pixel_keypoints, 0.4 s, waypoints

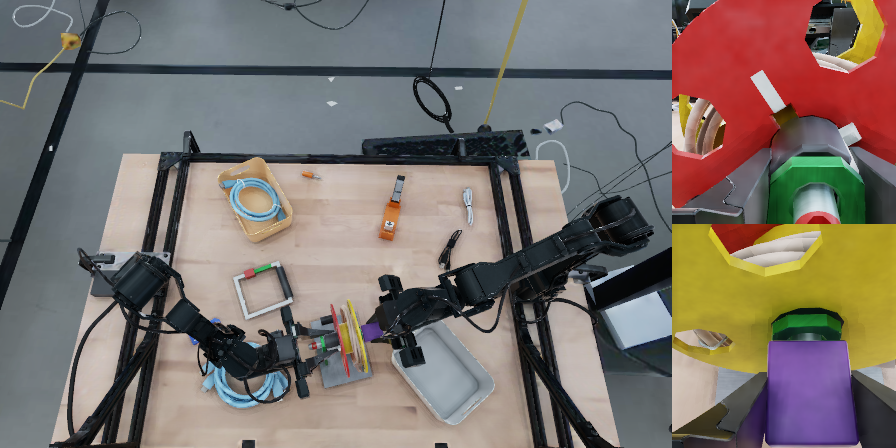R 78 220 888, -70 45 56, -23 -88 42, 34. L -11 242 884, 97 -23 11, 25 88 -41, 34. Camera 1029, 0 -42 -91

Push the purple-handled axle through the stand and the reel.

R585630500539675502534645496 L438699500499701497491652503
